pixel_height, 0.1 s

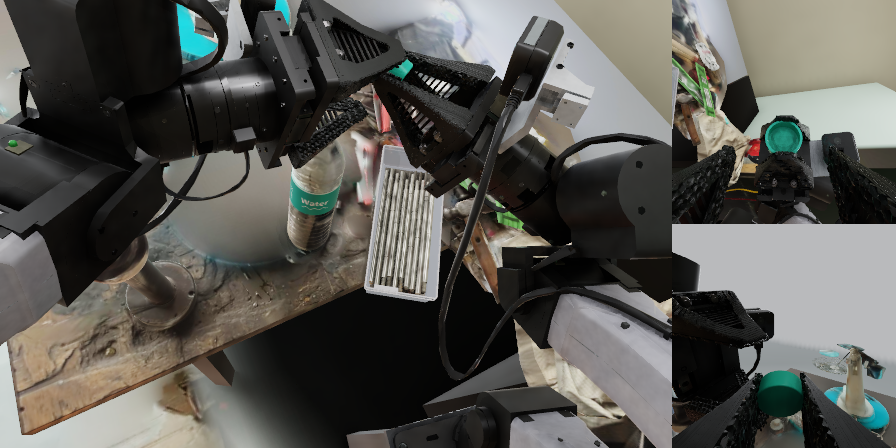R 80 249 262, -83 -24 50, 51 0 86, 30. L 57 249 250, 89 15 43, 21 -97 -11, 74. Camera 680, 11 89 45, 99 -12 0

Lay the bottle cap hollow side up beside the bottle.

R396075431500500500470 L381075431503497500499
